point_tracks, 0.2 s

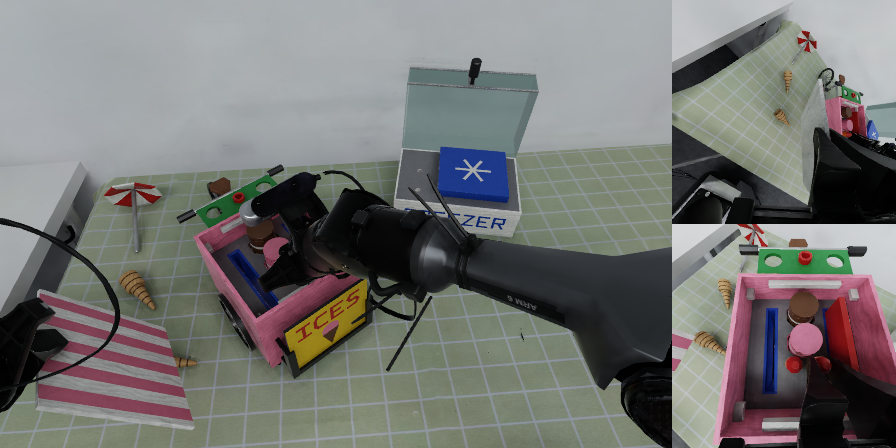R -48 47 595, -32 19 93, 80 -48 37, 19. L -279 117 421, 7 -5 100, 65 -75 -8, 5. Camera 606, -5 -66 -75
0: (326.9, 245.7, 0.484)
1: (288.7, 265.8, 0.588)
2: (312.3, 251.4, 0.602)
10: (-79.1, 402.4, 0.301)
11: (54.7, 335.8, 0.420)
12: (39.3, 354.7, 0.422)

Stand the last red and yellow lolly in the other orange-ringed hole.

0: (327.0, 245.8, 0.484)
1: (289.2, 265.5, 0.588)
2: (311.8, 251.7, 0.602)
10: (-79.3, 402.4, 0.301)
11: (53.2, 337.6, 0.420)
12: (40.8, 352.7, 0.421)
